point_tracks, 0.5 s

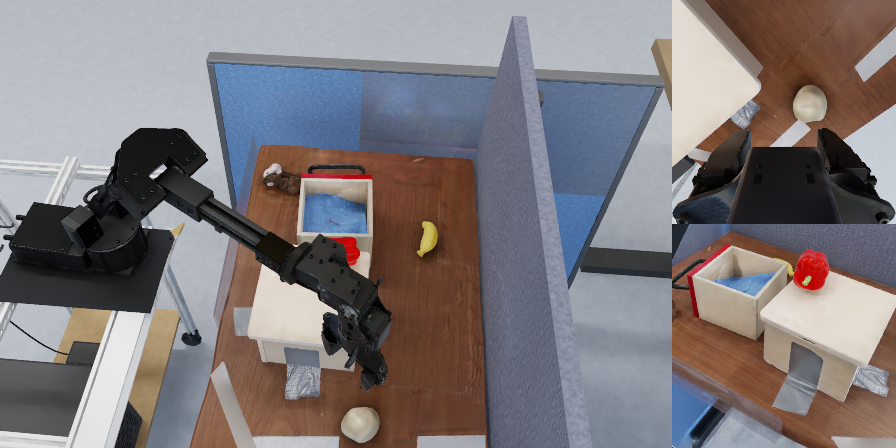R 20 167 735, 0 58 82, 68 60 -43, 55. Camera 834, -1 -59 -81
0: (355.1, 316.9, 0.637)
1: (331.5, 341.0, 0.751)
2: (374.0, 384.2, 0.719)

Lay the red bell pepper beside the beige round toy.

0: (345.6, 243.5, 0.657)
1: (329.6, 274.3, 0.774)
2: (361.8, 320.7, 0.736)
